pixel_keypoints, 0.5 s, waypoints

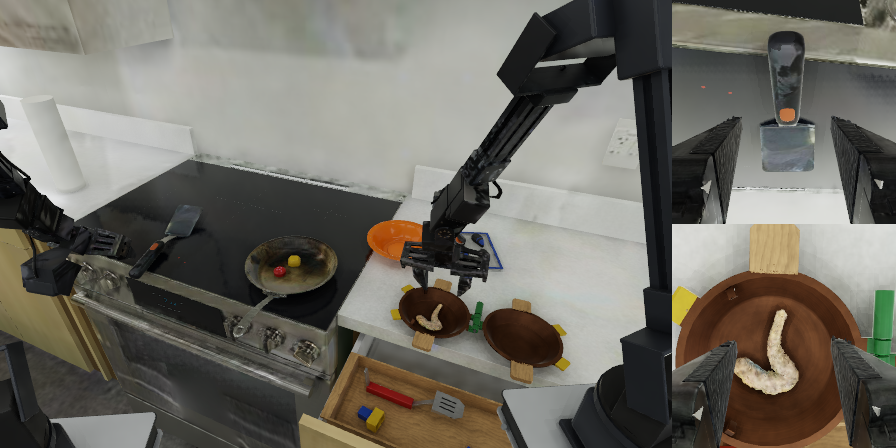R 203 122 761, 20 58 79, 93 14 -35, 56. L -457 61 841, 11 37 92, -98 -12 17, 53. Camera 596, 0 -84 -54

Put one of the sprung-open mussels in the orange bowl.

R633447726612515661643511693 L245513500269540500302547499
